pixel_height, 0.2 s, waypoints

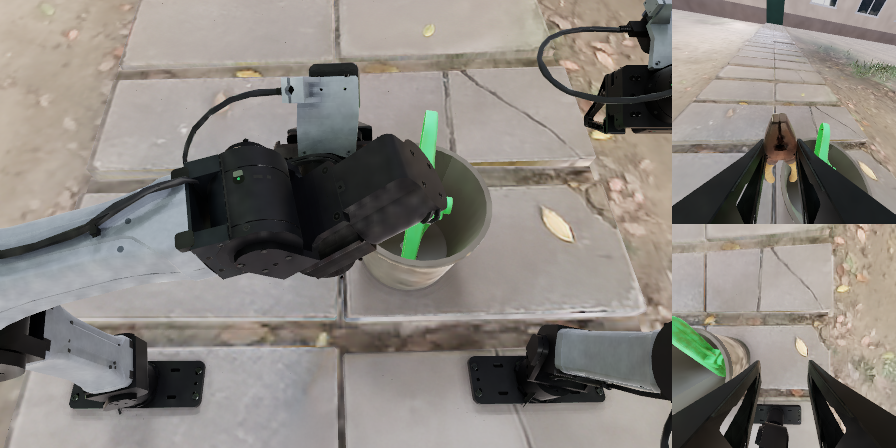R 351 409 366, -3 89 46, 100 2 3, 50. L 5 370 312, 7 34 94, 99 -12 -3, 34. Camera 712, 1 89 46, 100 -1 0

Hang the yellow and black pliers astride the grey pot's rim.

R613117303500500500501 L333129343501500495466
